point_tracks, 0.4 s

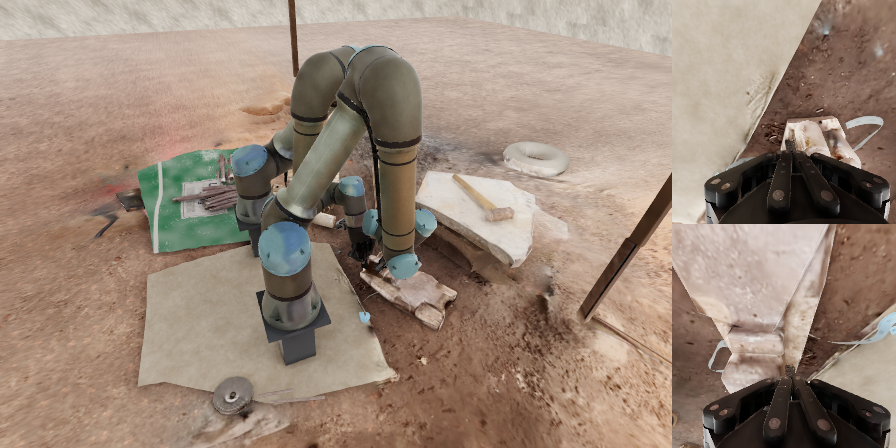R 144 158 1207, -32 54 78, -66 46 -59, 0. L 102 144 1225, 19 87 45, 66 -45 60, 0. Camera 732, 0 -80 -60
0: (393.1, 253.1, 1.114)
1: (379.3, 268.2, 1.213)
2: (375.9, 271.3, 1.201)
10: (359.8, 235.8, 1.171)
11: (366.9, 263.6, 1.231)
12: (363.4, 266.5, 1.219)

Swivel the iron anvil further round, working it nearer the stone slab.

0: (393.0, 253.1, 1.113)
1: (379.4, 268.2, 1.212)
2: (376.0, 271.3, 1.200)
10: (359.8, 235.7, 1.170)
11: (366.9, 263.4, 1.231)
12: (363.4, 266.4, 1.219)
